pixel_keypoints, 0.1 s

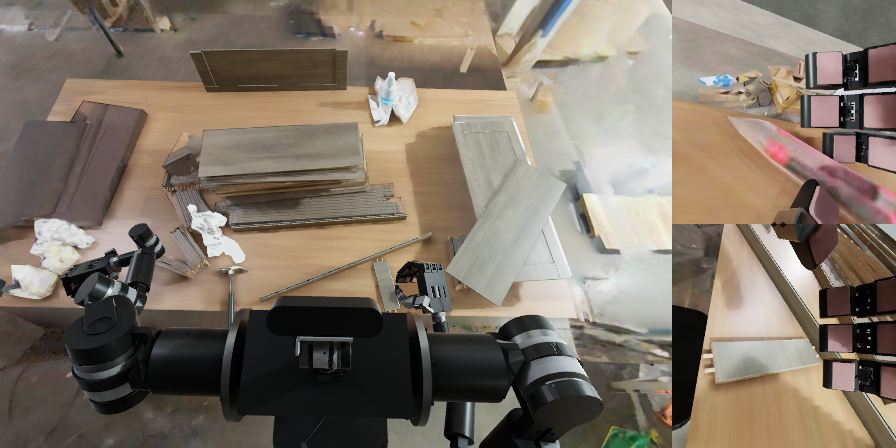R 228 211 1221, -88 -48 3, 29 -47 83, 36, tips -23 93 160, -34 127 156, -37 149 133, -34 168 107. L -941 262 1351, -55 16 82, 50 -72 48, 15, tips -18 -100 156, -27 -130 147, -41 -129 108, -39 -147 82. Camera 1370, 0 -43 -90

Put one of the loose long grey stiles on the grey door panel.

R584596510552587521553574510t500500501i500501501 L262595478265591478260599482t500500500i501500500r500500500
